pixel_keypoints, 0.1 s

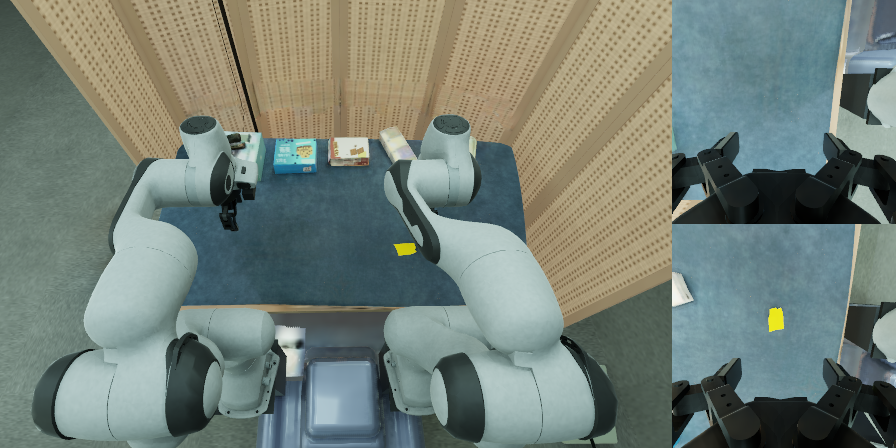R 232 -38 978, 3 48 88, 7 88 -48, 82. L -273 -27 980, -1 52 86, 3 86 -52, 85. Camera 1138, 0 -50 -87

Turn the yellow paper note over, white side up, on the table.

R592449528580469517586502533 L375449492386513493390464493
